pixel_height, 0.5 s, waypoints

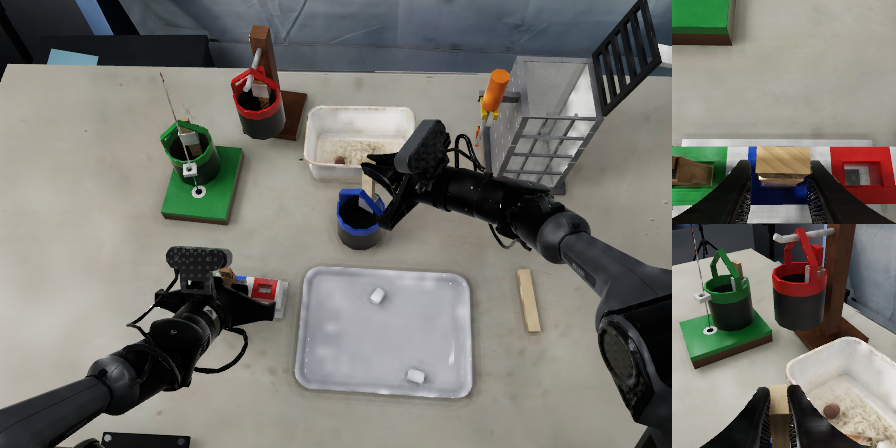R 33 681 427, -78 35 52, 55 0 83, 9. L -178 785 285, 9 77 63, 99 0 -13, 30. Camera 850, -2 90 44, 100 3 0

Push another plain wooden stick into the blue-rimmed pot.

R373166171500500500491 L227294090500500500502
